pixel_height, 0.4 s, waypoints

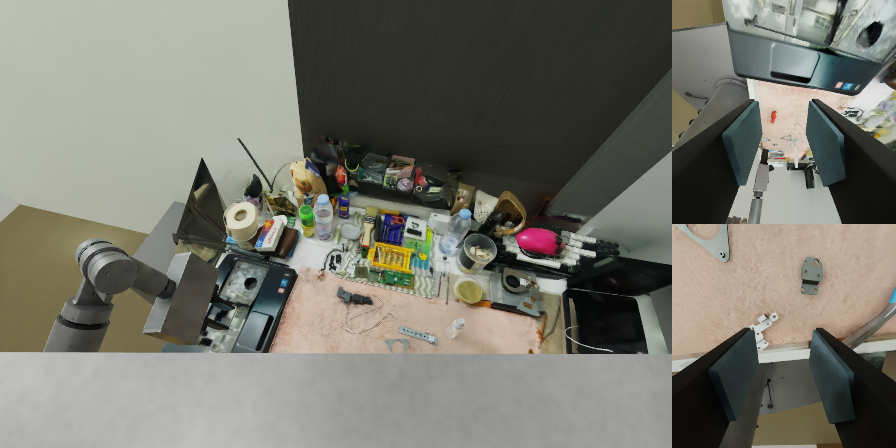R 199 810 80, 2 100 4, 93 0 -35, 39. L -238 682 219, 41 91 -3, 9 0 100, 34. Base. Camera 875, 1 83 56, 100 -1 0

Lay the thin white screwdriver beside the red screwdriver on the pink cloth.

R425399066499503499501 L223317193500500500499
